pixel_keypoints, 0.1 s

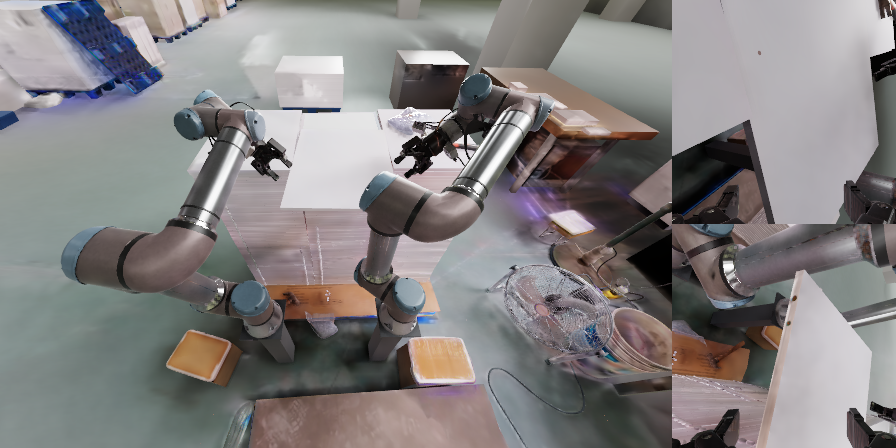R 227 -191 823, -75 58 31, -59 -38 -72, 88. L -180 -177 810, 69 63 36, 65 -32 -69, 88. Camera 567, 1 -66 -75

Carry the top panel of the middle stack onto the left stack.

R592388504568434504556409504 L422389505
